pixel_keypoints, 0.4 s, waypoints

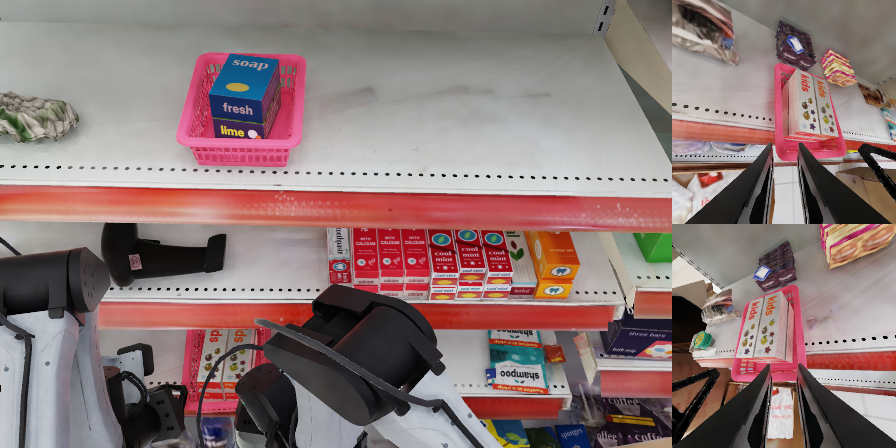R -109 242 967, -34 -14 93, 89 26 37, 28. L -240 250 965, 23 -16 96, 92 -30 -27, 27. Camera 956, 2 -69 -72

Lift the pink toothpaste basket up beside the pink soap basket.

R455813510417760510450768510 L296827503352765504323779504
